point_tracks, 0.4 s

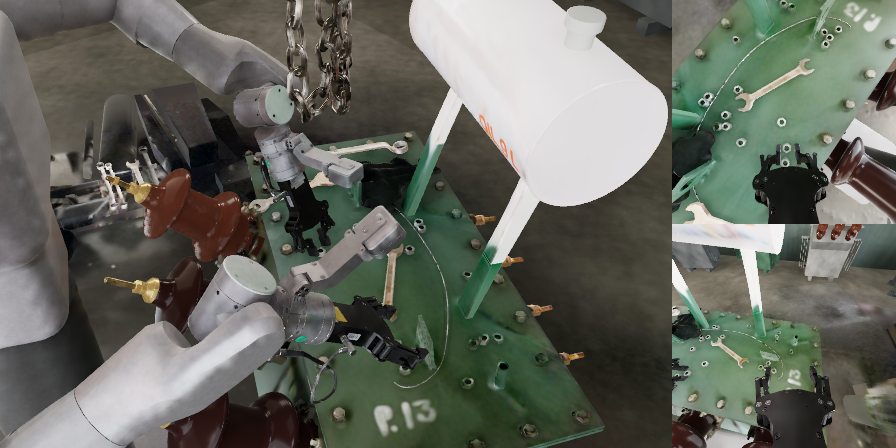R 80 135 840, 73 21 65, 44 58 -68, 70. L -31 33 1160, 33 85 41, -59 52 -61, 26. Camera 812, 0 -75 -66
0: (329.1, 321.3, 0.762)
1: (382.3, 308.4, 0.870)
2: (418.9, 358.3, 0.809)
10: (293.1, 182.3, 1.110)
11: (309.7, 250.6, 1.146)
12: (325.9, 236.2, 1.174)

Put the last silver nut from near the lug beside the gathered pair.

10: (297.2, 181.6, 1.069)
11: (325.8, 245.8, 1.116)
12: (331.4, 227.7, 1.150)
